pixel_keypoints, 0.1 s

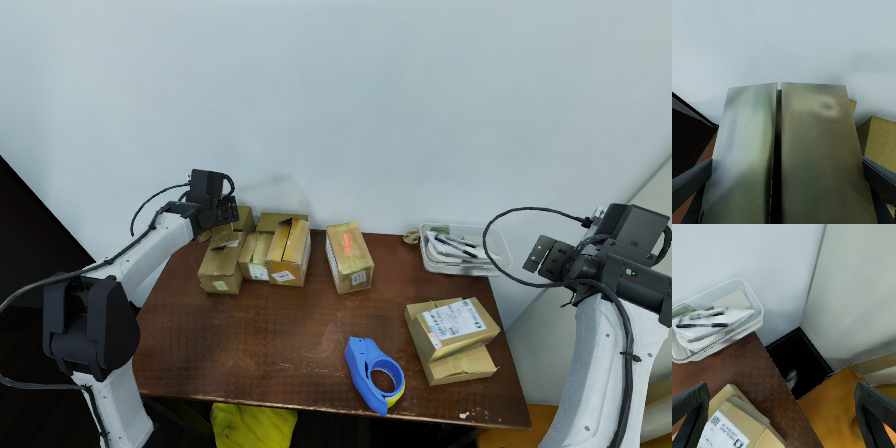R 429 82 573, 43 5 90, 81 43 -41, 97. L -339 -34 842, -31 -10 94, 94 -20 29, 89. Camera 791, 1 -69 -72

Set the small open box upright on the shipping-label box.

R750576500695543502769592498 L368470445387462446359470461
